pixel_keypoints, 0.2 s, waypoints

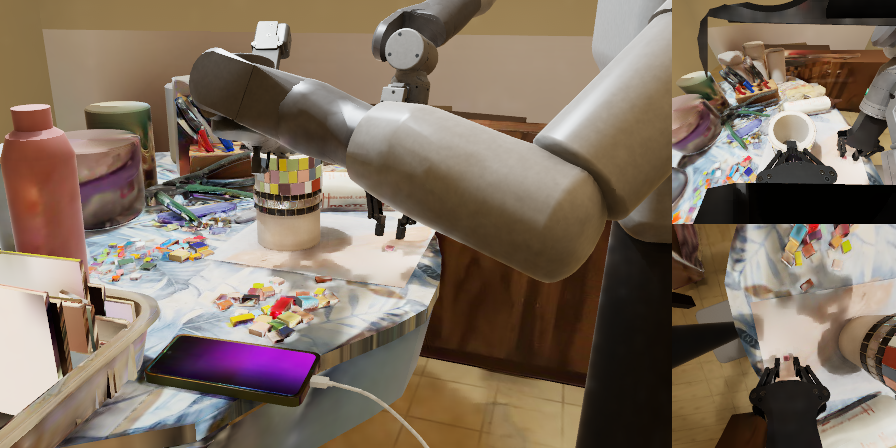R 80 9 939, -12 99 11, -90 -15 40, 25. L -78 -104 896, 6 7 100, 100 4 -7, 0. Camera 370, 0 -94 -35

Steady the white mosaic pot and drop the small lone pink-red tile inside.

R565405506569529505539521507 L430365501453394501439393501
